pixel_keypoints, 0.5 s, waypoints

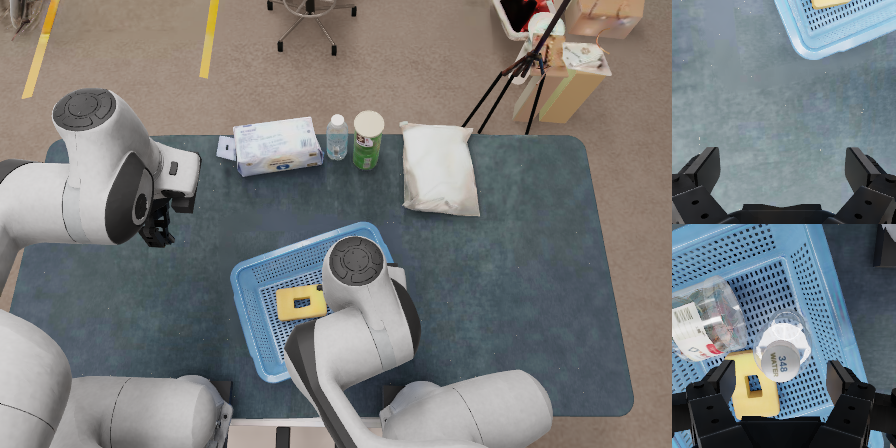R 21 159 913, -1 34 94, -1 94 -34, 62. L -289 -15 849, -1 35 94, -5 93 -35, 85. Camera 1120, 2 -34 -94

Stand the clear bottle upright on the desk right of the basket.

R512609527510597523510657526
